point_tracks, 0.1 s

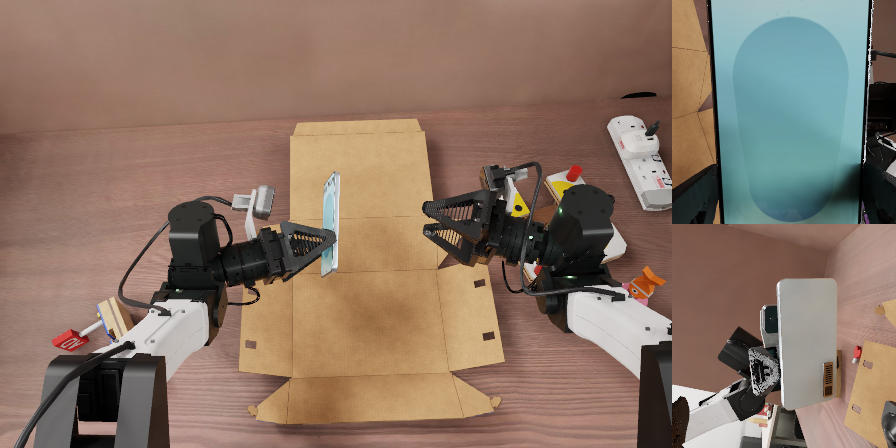R 131 -5 756, -96 -21 19, 12 31 94, 93. L -18 29 793, 94 -21 28, 22 -24 -94, 70. Camera 898, -1 -49 -87
0: (521.9, 239.9, 0.733)
1: (434.0, 206.4, 0.703)
2: (430.2, 233.0, 0.809)
10: (240.7, 263.2, 0.760)
11: (330.1, 237.2, 0.750)
12: (317.3, 250.1, 0.836)

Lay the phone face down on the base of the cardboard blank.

0: (512.3, 248.4, 0.750)
1: (429.1, 208.8, 0.719)
2: (420.0, 249.6, 0.817)
10: (271.8, 279.7, 0.732)
11: (356.3, 241.3, 0.732)
12: (355.4, 257.8, 0.775)
